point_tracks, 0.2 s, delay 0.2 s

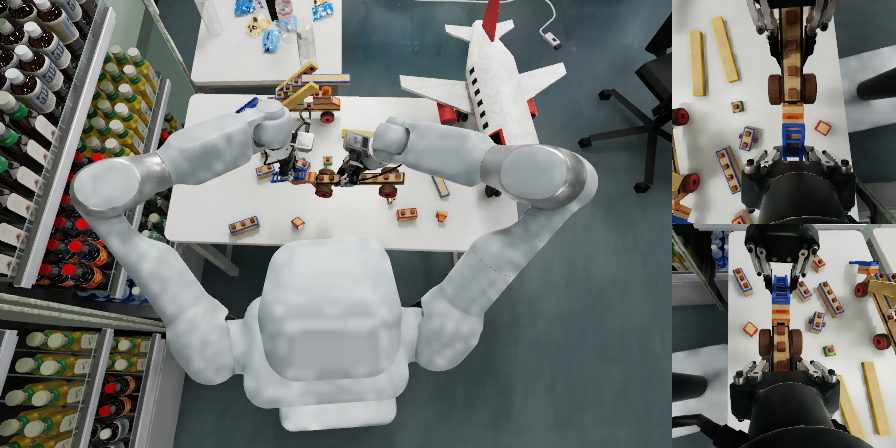R 3 -127 1113, -43 22 88, 13 -95 30, 31. L -126 -141 1130, 5 30 95, -15 95 -28, 31. Camera 1216, -1 -32 -95
0: (357.1, 165.9, 1.008)
1: (336.0, 188.4, 1.105)
2: (338.3, 172.3, 1.121)
10: (285.9, 157.3, 1.015)
11: (291.4, 184.1, 1.123)
12: (294.7, 168.2, 1.137)

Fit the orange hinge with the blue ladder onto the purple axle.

0: (357.0, 166.1, 1.008)
1: (336.6, 183.7, 1.110)
2: (337.5, 177.4, 1.116)
10: (286.1, 157.3, 1.014)
11: (291.1, 186.4, 1.120)
12: (295.3, 165.8, 1.138)
